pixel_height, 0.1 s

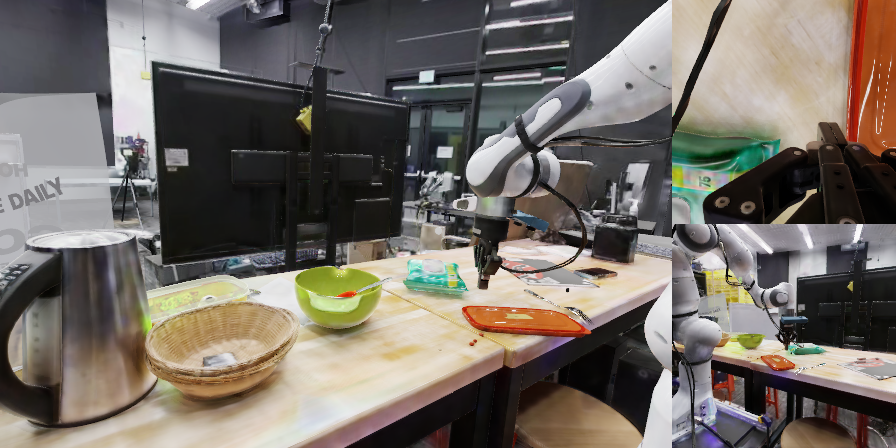R 366 273 816, -1 100 2, -7 2 -100, 2. Camera 331, 1 17 98, 100 -4 0

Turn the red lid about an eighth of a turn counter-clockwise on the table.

R485264105497500499541
